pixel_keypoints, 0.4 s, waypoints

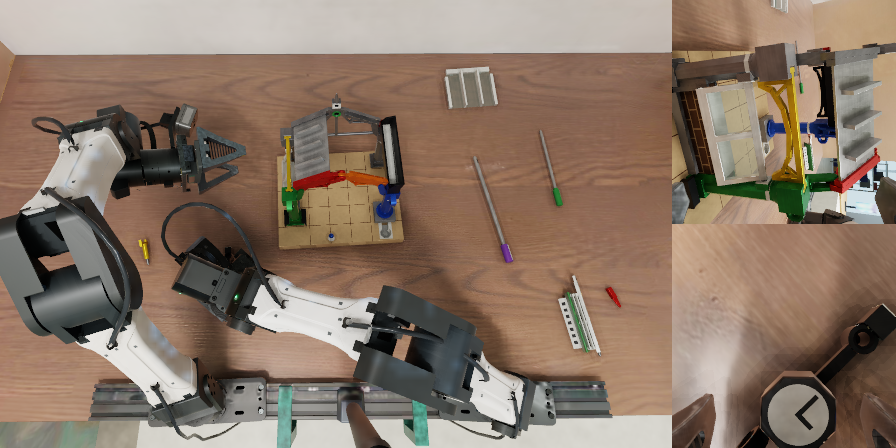R -208 108 767, -38 -1 92, 66 -71 26, 69. L -177 -110 693, 92 -13 38, 34 -23 -91, 90. Camera 784, 0 -33 -94

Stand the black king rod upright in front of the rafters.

R402593506376602506409552505 L325415501403389504397424497
